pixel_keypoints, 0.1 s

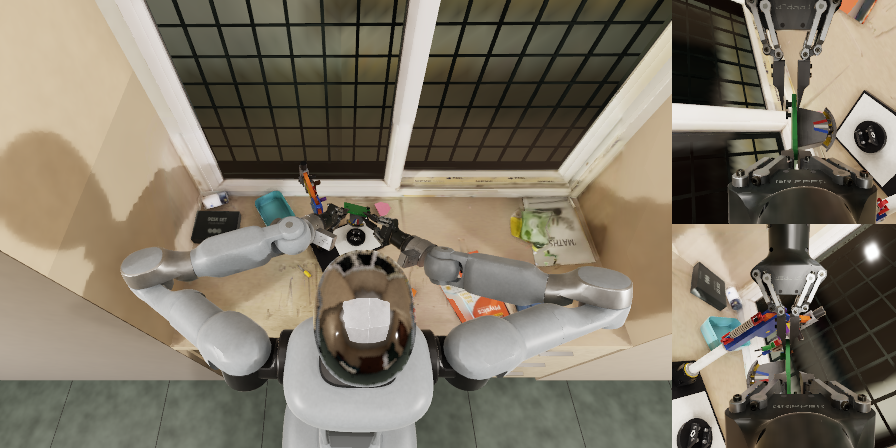R 91 -23 1187, -66 -48 58, 25 -87 -43, 15. L 37 -42 1205, 52 -25 82, -25 87 43, 6. Camera 1309, -2 -50 -86

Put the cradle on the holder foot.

R558519496528500498532481495 L491494500510484498512477502
